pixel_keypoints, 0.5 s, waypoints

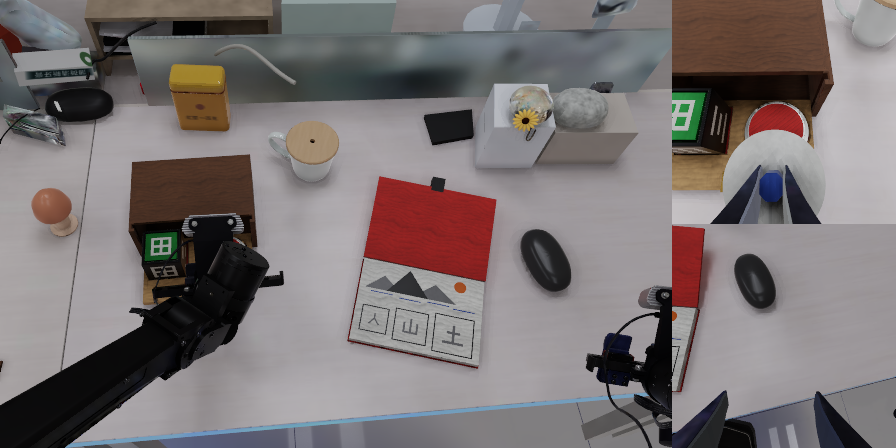R 382 159 743, 4 -17 98, 99 16 -2, 59. L -166 64 840, -14 -28 95, 99 -8 12, 16. Camera 865, 7 -50 -86

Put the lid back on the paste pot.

R844746500761675500826691500 L383590538394543532381545534
